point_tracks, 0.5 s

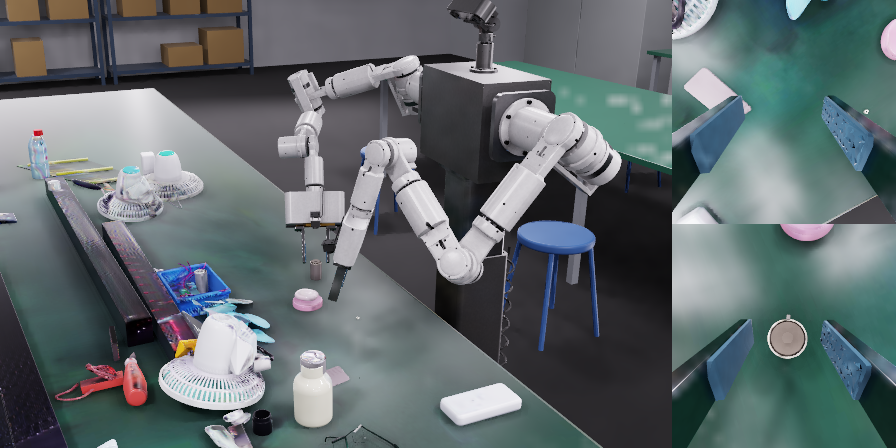R -54 92 2139, 3 98 -18, -100 2 -5, 53. L 2 139 1725, -26 89 38, 18 -34 92, 63. Camera 880, 0 -94 -34
0: (315.0, 214.5, 2.161)
1: (329.6, 257.7, 2.140)
2: (302.4, 258.3, 2.137)
10: (351.7, 239.2, 1.680)
11: (340.1, 280.0, 1.764)
12: (333.5, 295.8, 1.687)

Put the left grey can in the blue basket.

0: (315.7, 217.3, 2.165)
1: (330.0, 260.6, 2.145)
2: (302.8, 261.0, 2.142)
10: (351.6, 239.2, 1.680)
11: (340.0, 280.0, 1.764)
12: (333.4, 295.7, 1.687)
